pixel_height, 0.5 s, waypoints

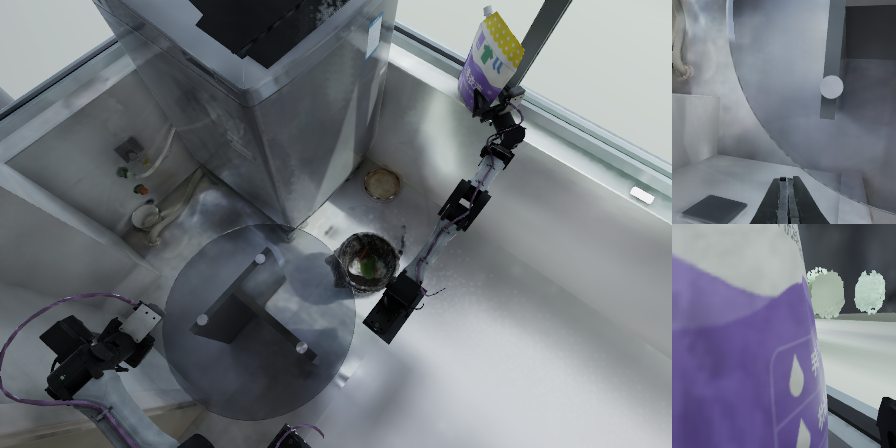R 471 830 810, -39 -33 86, 91 2 42, 80. L -453 867 101, 2 88 48, 80 27 -54, 0. Camera 1116, 0 92 39, 100 0 0

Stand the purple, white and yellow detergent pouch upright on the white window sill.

R489088293500499500501 L146328249500500500500
